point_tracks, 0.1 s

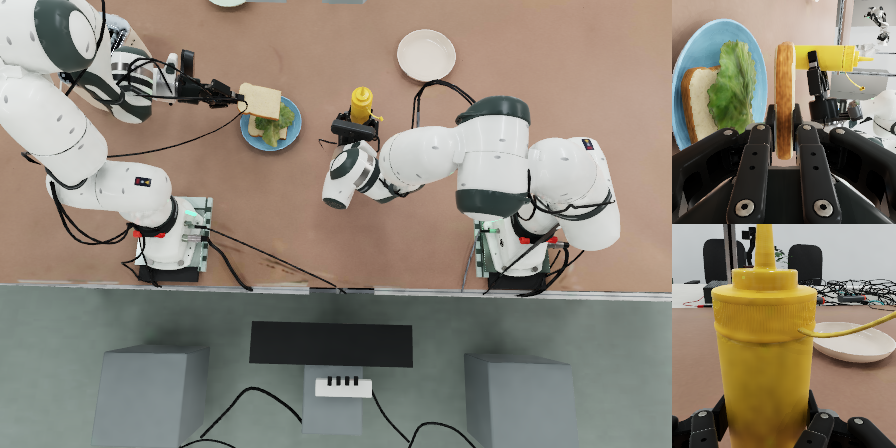R 79 -356 1196, 24 -86 45, 97 23 -7, 62. L -290 -375 1148, 94 8 34, 35 -17 -92, 15. Camera 1172, 0 -21 -98
0: (352.7, 140.0, 1.143)
1: (348.4, 108.1, 1.199)
2: (373.9, 113.6, 1.193)
10: (197.5, 91.9, 1.107)
11: (240.4, 96.7, 1.131)
12: (239.1, 102.3, 1.164)

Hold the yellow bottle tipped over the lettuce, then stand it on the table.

0: (347.1, 140.2, 1.150)
1: (347.7, 109.3, 1.203)
2: (360.9, 111.9, 1.201)
10: (203.3, 101.0, 1.138)
11: (244.9, 106.3, 1.161)
12: (243.5, 111.7, 1.194)
